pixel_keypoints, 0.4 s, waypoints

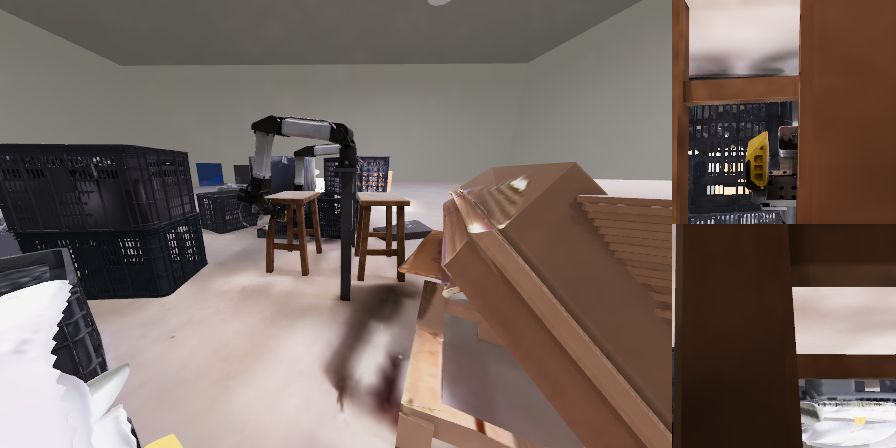R -281 -23 1357, -14 83 -54, 99 7 -16, 76. L -317 -27 1091, 13 44 89, -98 -7 17, 77. Camera 545, 0 -97 -26

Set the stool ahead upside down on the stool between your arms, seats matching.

R460474500449495499460496502 L428475508430492504443494509
